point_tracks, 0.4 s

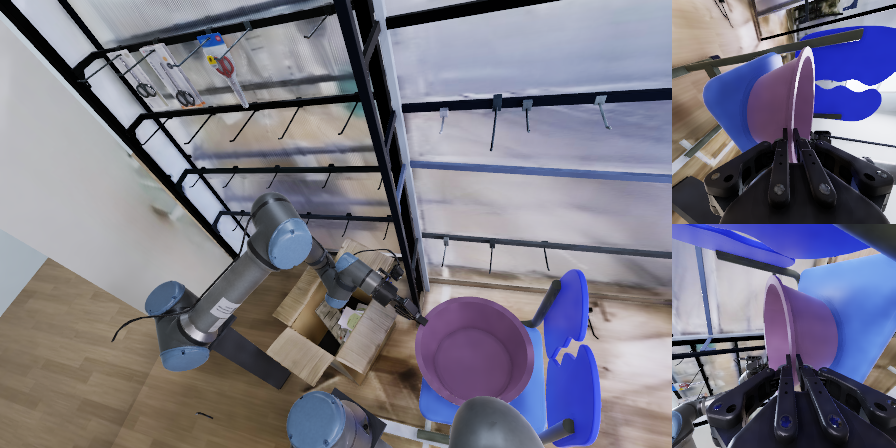R 378 471 903, 9 -52 85, 29 83 48, 9. L 266 300 1090, 78 57 -26, 1 -42 -91, 10. Camera 1619, -28 -59 -76
0: (498.9, 460.5, 0.801)
1: (484.0, 405.8, 0.896)
2: (485.1, 412.4, 0.910)
10: (390.7, 297.5, 1.121)
11: (424.0, 320.8, 1.076)
12: (421.7, 322.5, 1.104)

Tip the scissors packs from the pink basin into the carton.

0: (500.1, 462.5, 0.812)
1: (485.5, 409.2, 0.909)
2: (486.2, 413.7, 0.919)
10: (393.5, 301.1, 1.130)
11: (426.1, 324.9, 1.089)
12: (424.6, 326.0, 1.107)
